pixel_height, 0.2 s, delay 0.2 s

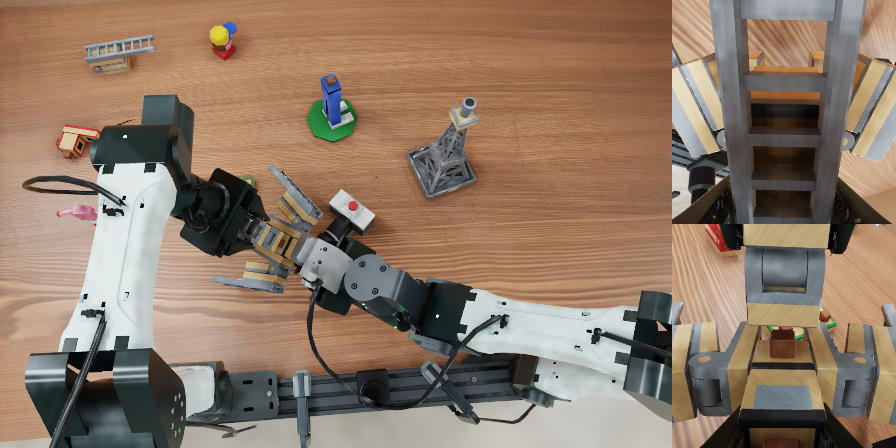R -52 754 193, -73 46 50, 45 -22 87, 31. L -122 704 217, 48 88 -5, 47 -21 86, 31. Camera 883, -1 95 31, 100 1 0

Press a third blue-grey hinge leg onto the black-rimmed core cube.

R304255134500502503484 L254229184501497498485
